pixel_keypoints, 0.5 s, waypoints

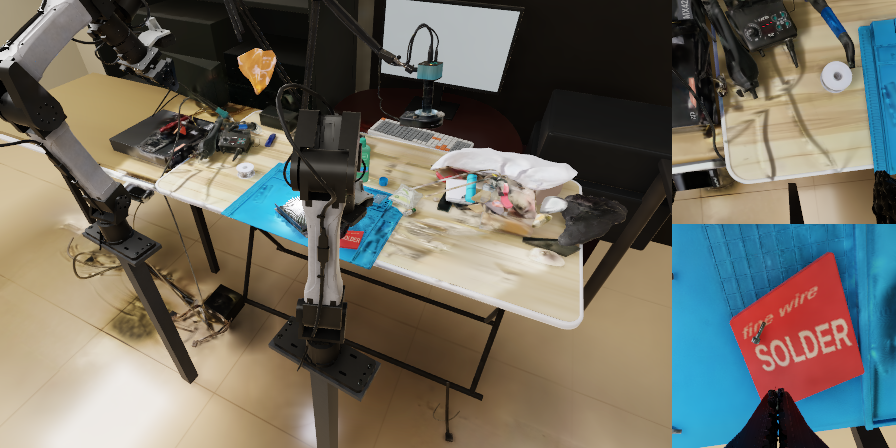R 15 25 976, 0 73 69, 79 42 -44, 3. L -442 -361 987, 26 37 89, 84 37 -40, 94. Camera 702, 0 -75 -66

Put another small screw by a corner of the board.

R449429484452480492457485497 L292233500343296498312280501
